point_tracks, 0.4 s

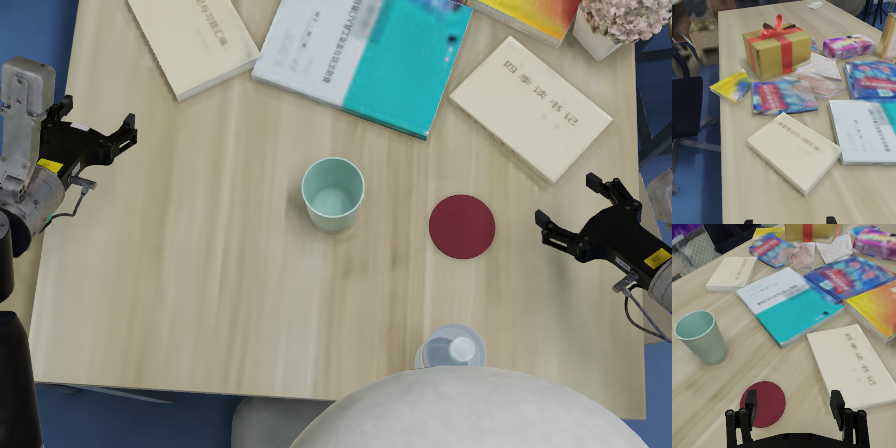R 264 -23 936, -54 -56 63, 81 -54 22, 69. L -278 -125 970, 21 -62 75, 96 29 -4, 69. Camera 1088, 0 -25 -97
0: (655.6, 266.6, 0.860)
1: (541.4, 225.2, 0.926)
2: (601.3, 182.4, 0.946)
10: (46.9, 176.1, 0.880)
11: (132.6, 127.4, 0.969)
12: (59.7, 105.5, 0.972)

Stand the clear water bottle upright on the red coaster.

0: (678.2, 297.8, 0.849)
1: (549.3, 289.2, 0.896)
2: (585.7, 222.5, 0.922)
